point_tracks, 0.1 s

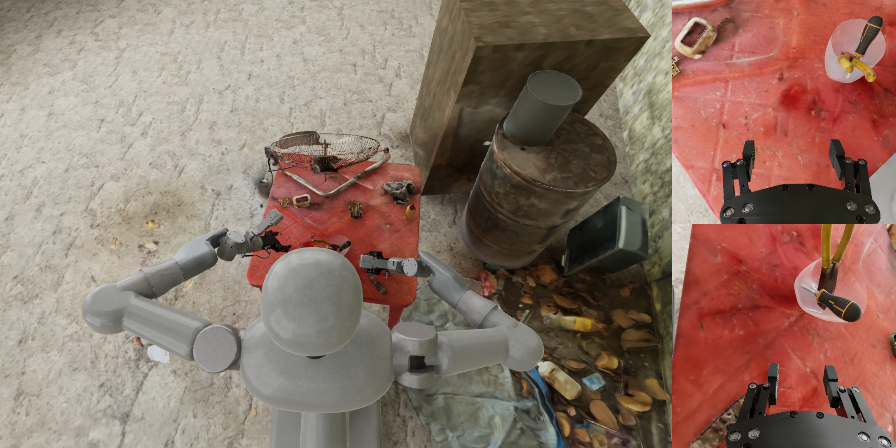R 121 146 1318, -59 1 81, 12 -99 10, 41. L -205 62 1286, 49 -3 87, 69 63 -36, 69. Camera 1324, 0 -50 -87
0: (389.6, 264.6, 1.221)
1: (366.5, 269.7, 1.315)
2: (368.3, 254.0, 1.321)
10: (259.9, 243.1, 1.181)
11: (289.1, 248.3, 1.270)
12: (274.3, 233.0, 1.302)

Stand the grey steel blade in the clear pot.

0: (394.8, 272.7, 1.219)
1: (370.1, 275.4, 1.311)
2: (374.1, 259.8, 1.319)
10: (260.0, 243.2, 1.181)
11: (289.2, 248.4, 1.270)
12: (274.3, 233.0, 1.302)
